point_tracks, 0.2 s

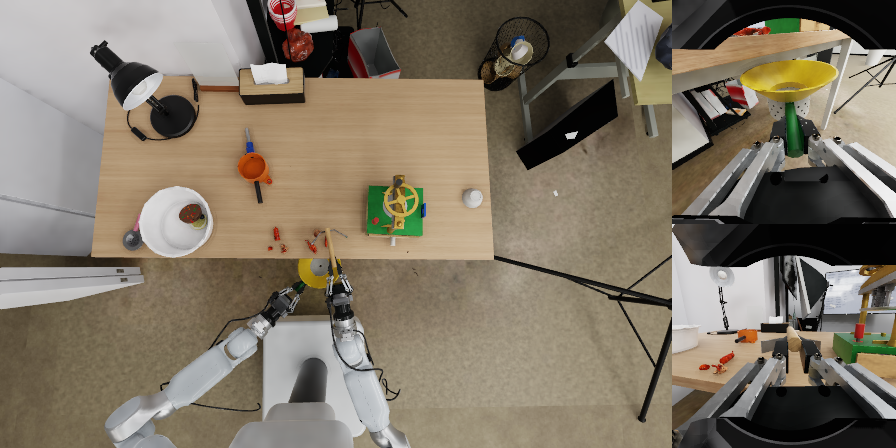R -10 111 1032, -18 -98 -6, 98 -19 3, 16. L -115 212 1199, 66 -64 39, 72 69 -9, 16. Camera 1127, 0 -13 -99
0: (339.9, 296.1, 1.039)
1: (327.3, 260.4, 1.031)
2: (338.6, 258.2, 1.032)
10: (280.7, 305.9, 1.152)
11: (308.1, 285.3, 1.197)
12: (301.2, 278.4, 1.201)

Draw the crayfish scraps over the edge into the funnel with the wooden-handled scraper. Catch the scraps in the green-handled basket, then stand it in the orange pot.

0: (329.7, 289.7, 1.049)
1: (319.8, 253.8, 1.041)
2: (326.0, 252.6, 1.041)
10: (280.8, 306.0, 1.152)
11: (306.6, 283.8, 1.198)
12: (302.7, 280.0, 1.200)
